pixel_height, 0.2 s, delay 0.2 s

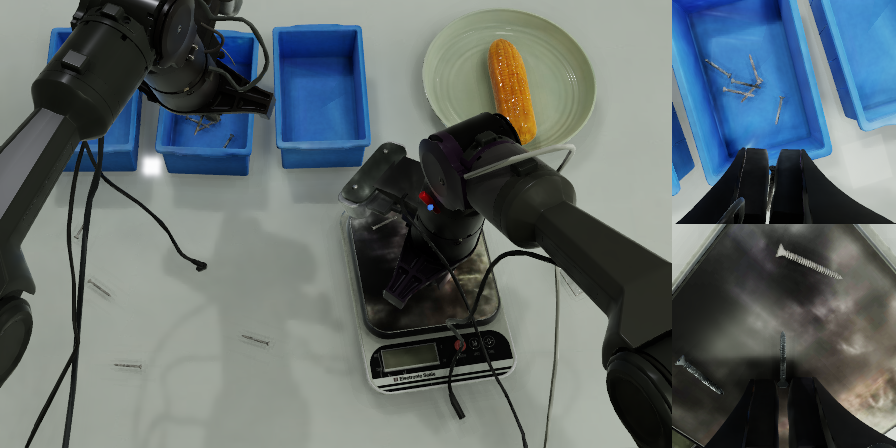R 128 809 329, 0 100 -1, 60 1 80, 4. L -96 735 462, 11 96 26, 95 -2 -31, 2. Camera 856, 4 91 42, 100 -4 0

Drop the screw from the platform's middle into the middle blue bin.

R434257061501500500496 L211076092516519502518
